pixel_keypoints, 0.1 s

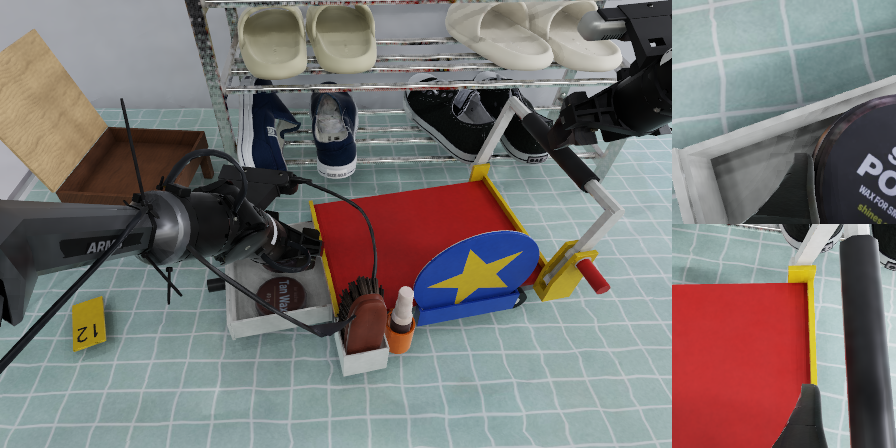R 288 -105 496, -10 17 98, 98 -16 13, 62. L -80 35 626, 11 18 98, 98 14 -13, 74. Camera 538, -1 -69 -72

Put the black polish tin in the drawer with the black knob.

R836290502716372502775359501 L421521514462542516428536507
